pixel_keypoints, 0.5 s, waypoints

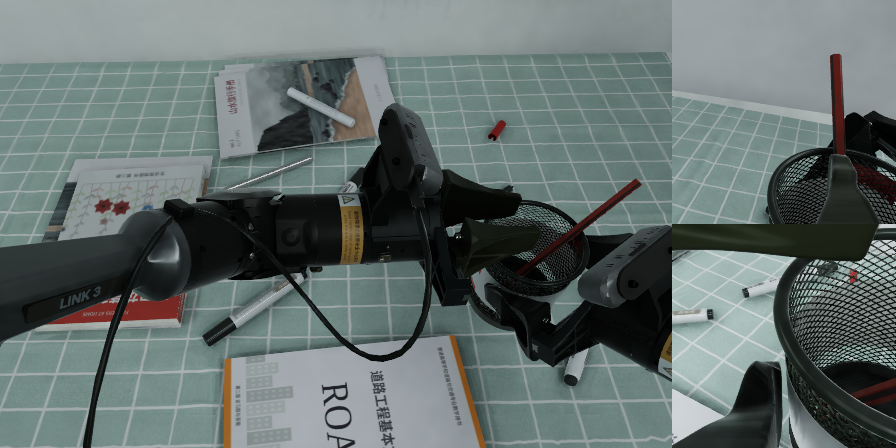R 181 42 490, -53 -33 78, 81 -46 36, 89. L 147 -3 438, 99 -4 15, 13 72 -68, 33. Camera 563, -2 -62 -79

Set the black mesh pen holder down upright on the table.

R801678617667606620716561581 L483480446646515439625438450
